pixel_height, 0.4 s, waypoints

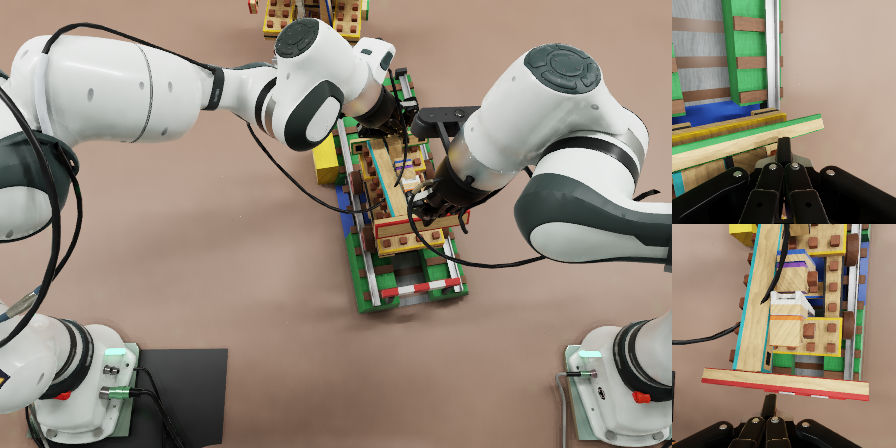R 139 731 284, -22 97 -6, 96 22 18, 0. L 125 842 506, 53 85 8, 84 -53 14, 0. Camera 1035, -1 94 35, 100 1 0

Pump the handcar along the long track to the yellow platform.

R429213312503502500500 L406133191500500499501
